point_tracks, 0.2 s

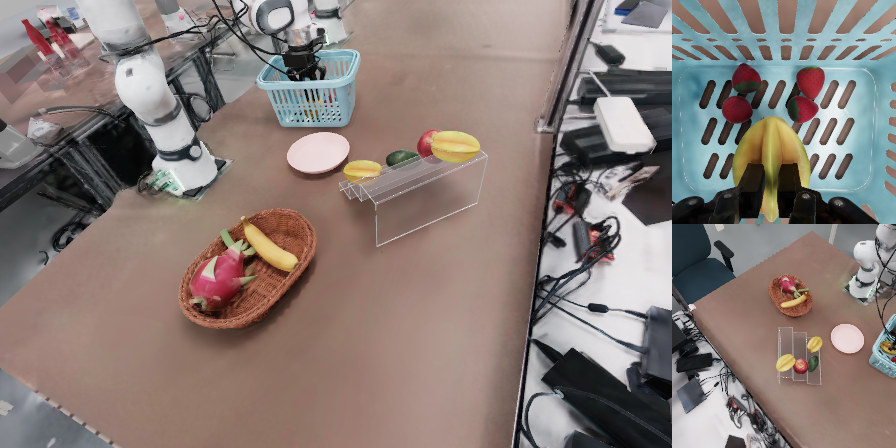R -84 -439 1261, 15 66 73, 97 7 -25, 11. Camera 706, -15 -67 -73
0: (304.2, 62.4, 1.173)
1: (307.4, 96.8, 1.265)
2: (315.8, 96.6, 1.257)

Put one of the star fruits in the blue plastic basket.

0: (305.1, 64.6, 1.178)
1: (309.7, 98.7, 1.269)
2: (315.2, 98.5, 1.264)
